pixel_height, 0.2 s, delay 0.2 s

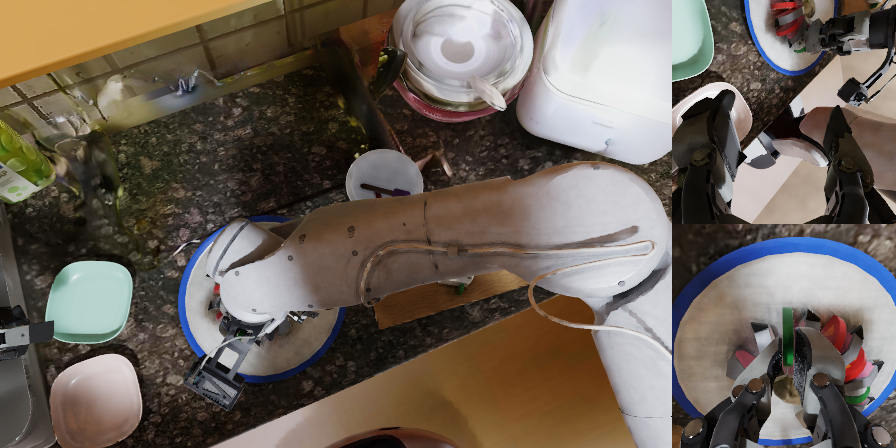R -136 762 100, -23 96 -15, -86 -13 49, 9. L -356 605 77, 67 69 26, 73 -68 -6, 62. Camera 812, 0 94 33, 100 0 0

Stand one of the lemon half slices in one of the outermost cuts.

R243327070500500500512 L034331207
